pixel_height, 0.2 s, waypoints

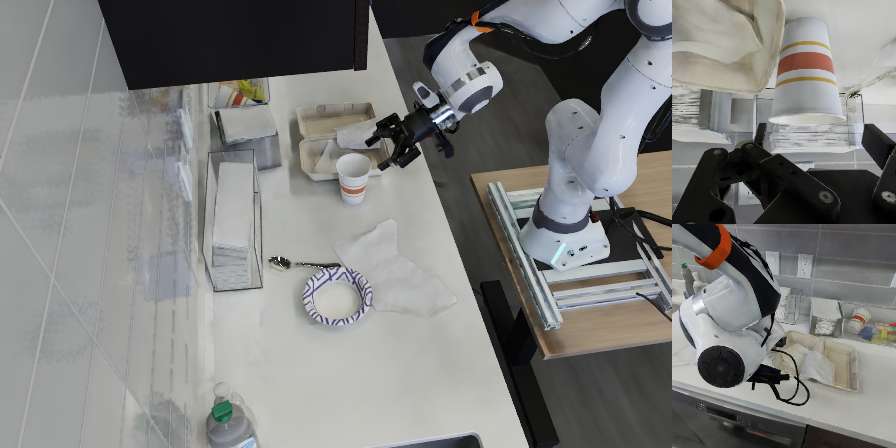R 87 977 1027, -82 51 -26, 30 -1 -95, 88. Camera 1284, 0 77 64, 100 0 0

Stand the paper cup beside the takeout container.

R373159297500501502501
